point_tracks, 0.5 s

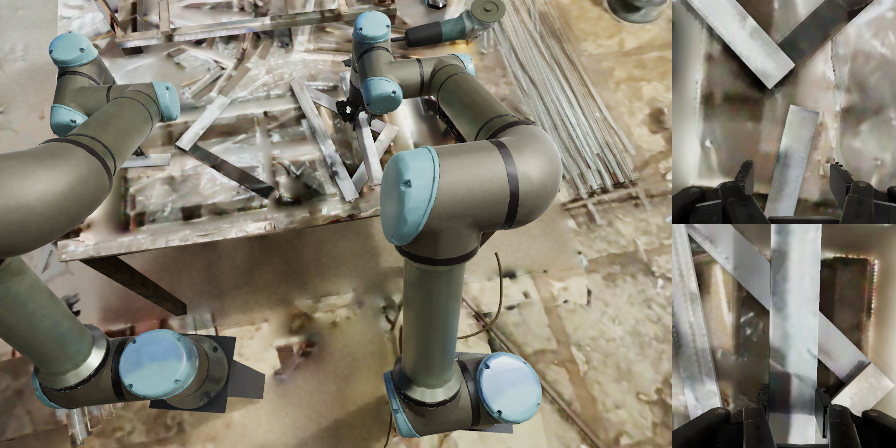R 67 -265 1140, -1 39 92, 98 -19 9, 38. L -500 -206 1093, -1 38 92, 28 89 -37, 65. Camera 1017, 1 -39 -92
0: (364.6, 93.0, 1.029)
1: (350.5, 125.4, 1.137)
2: (372.0, 121.6, 1.143)
10: (116.6, 113.1, 0.982)
11: (140.1, 156.5, 1.077)
12: (136.3, 129.0, 1.108)

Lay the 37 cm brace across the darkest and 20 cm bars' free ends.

0: (300.1, 96.1, 1.022)
1: (299.4, 127.5, 1.131)
2: (306.7, 125.5, 1.134)
10: (89.7, 115.7, 0.978)
11: (111.9, 159.6, 1.073)
12: (116.4, 131.1, 1.105)
